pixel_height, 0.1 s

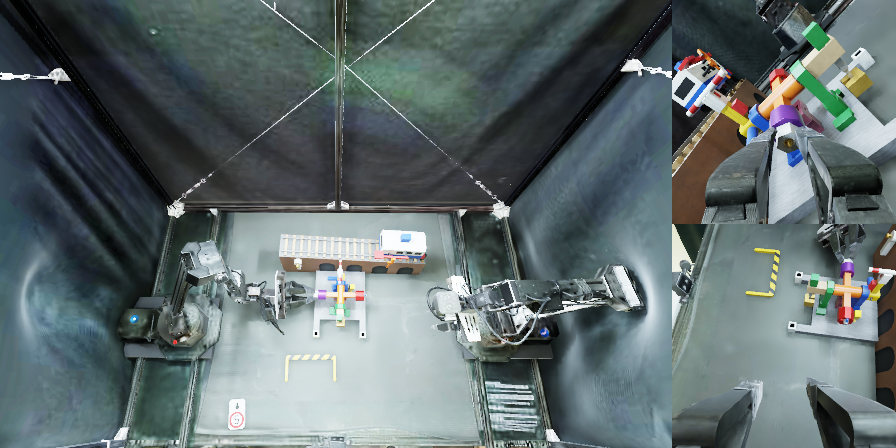R 244 944 200, -59 81 -6, -11 -1 99, 33. L -73 1139 312, 100 -1 -5, -3 70 -71, 13. Camera 1228, 0 90 44, 100 0 0

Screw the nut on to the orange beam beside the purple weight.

R433318284500500500501 L312295088518499499494
